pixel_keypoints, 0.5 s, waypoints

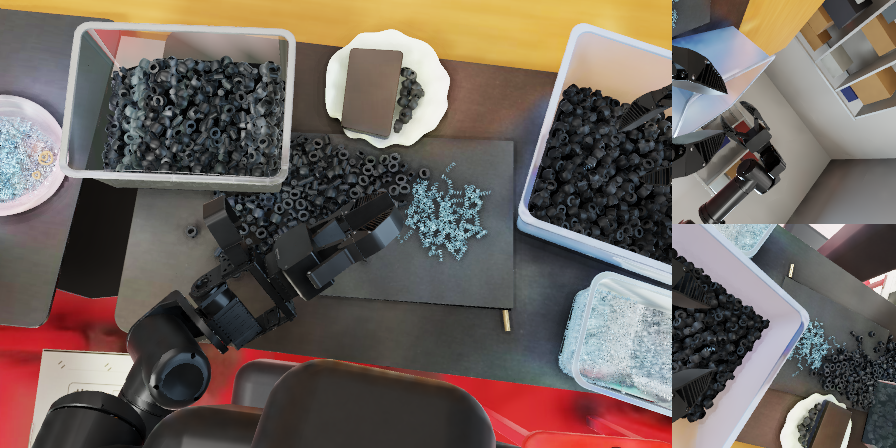R 373 -89 844, -40 28 87, -30 -94 16, 60. L 63 -15 817, 86 -51 -10, 18 47 -87, 36. Camera 1007, 0 -17 -99

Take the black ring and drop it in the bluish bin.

done
